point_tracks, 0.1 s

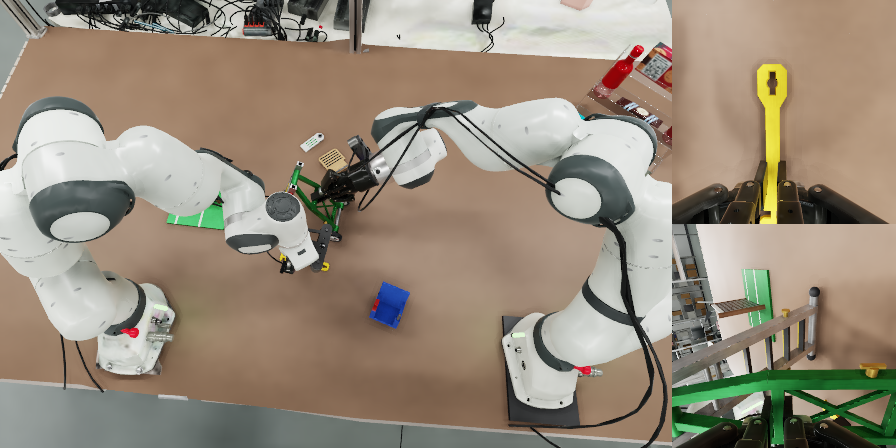R -50 -71 1145, -86 37 34, 49 43 76, 11. L -109 99 1205, 0 39 92, -24 89 -38, 11. Camera 1162, 1 -39 -92
0: (356.9, 178.8, 1.104)
1: (314.4, 194.5, 1.133)
2: (320.4, 200.0, 1.157)
10: (293.1, 244.3, 1.095)
11: (295.6, 264.2, 1.199)
12: (298.7, 254.0, 1.211)

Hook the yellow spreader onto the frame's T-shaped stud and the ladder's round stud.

0: (352.9, 177.9, 1.110)
1: (311.5, 193.9, 1.143)
2: (315.5, 197.7, 1.158)
10: (289.6, 244.2, 1.061)
11: (289.9, 262.3, 1.168)
12: (292.3, 255.6, 1.175)
